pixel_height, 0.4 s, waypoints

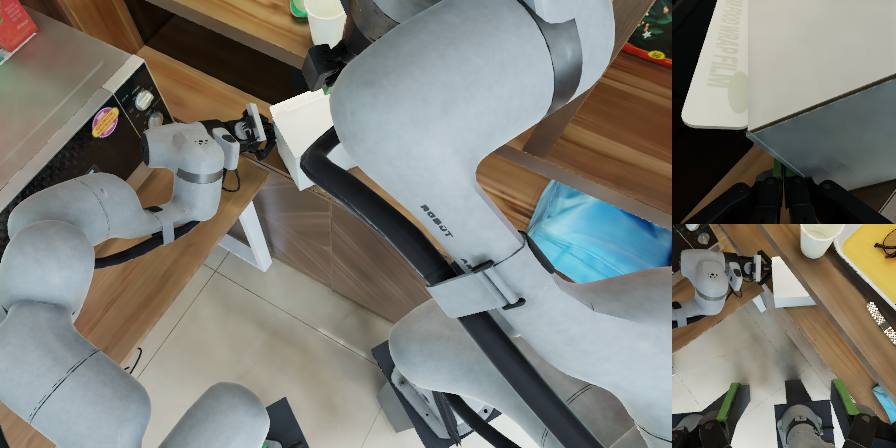R 25 433 406, -17 90 39, 90 -2 43, 74. L -140 978 724, 73 48 49, 32 40 -86, 0. Camera 1037, 0 90 43, 100 0 0

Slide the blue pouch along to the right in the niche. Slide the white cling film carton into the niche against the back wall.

R358072603500500500501 L291146061489516502500
